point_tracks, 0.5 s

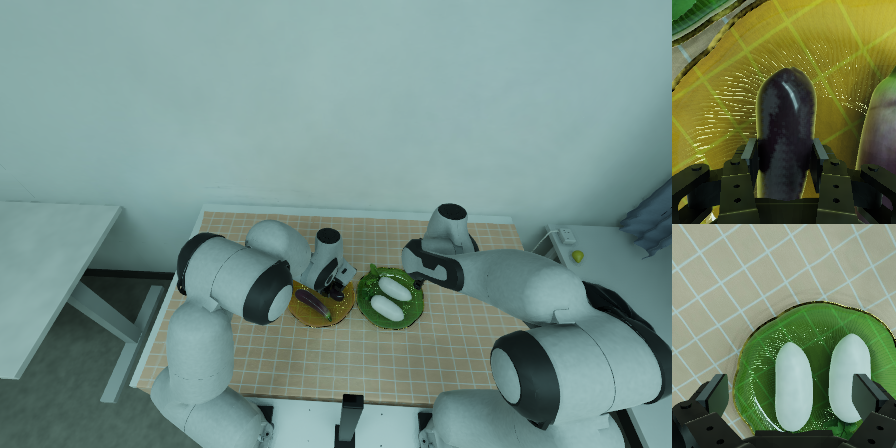R 286 173 1066, -1 63 78, -57 64 -52, 84. L -20 240 1202, 0 63 77, -59 63 -51, 34. Camera 1128, 1 -63 -78
0: (432.5, 256.9, 0.972)
1: (430.6, 265.8, 1.093)
2: (416.6, 288.9, 1.039)
10: (329.9, 272.4, 1.109)
11: (326.1, 294.8, 1.189)
12: (334.9, 284.0, 1.216)

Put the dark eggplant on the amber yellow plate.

0: (432.4, 256.9, 0.972)
1: (430.5, 265.8, 1.093)
2: (416.5, 289.0, 1.039)
10: (330.4, 270.6, 1.106)
11: (324.4, 295.1, 1.180)
12: (336.6, 280.1, 1.219)
